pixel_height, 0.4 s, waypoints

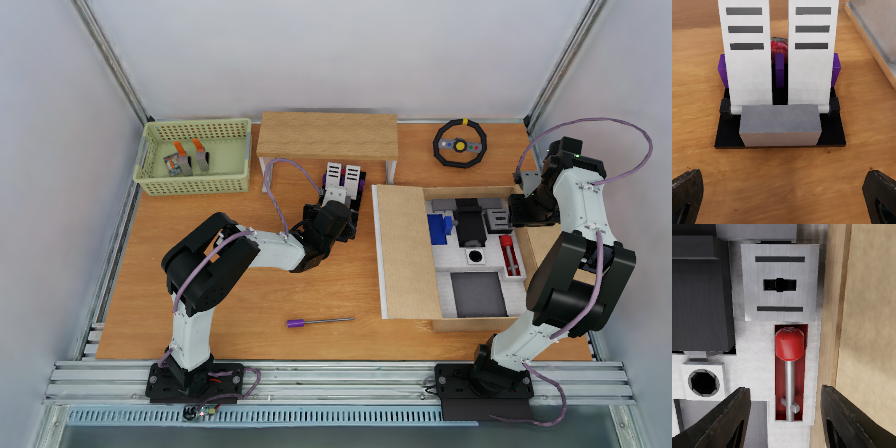R 411 827 484, -1 99 16, 100 1 2, 39. L -6 900 562, 19 53 82, 98 -1 -22, 83. Camera 961, 0 86 50, 100 0 0

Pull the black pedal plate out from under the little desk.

R519223134500500500501 L334211060500496501501
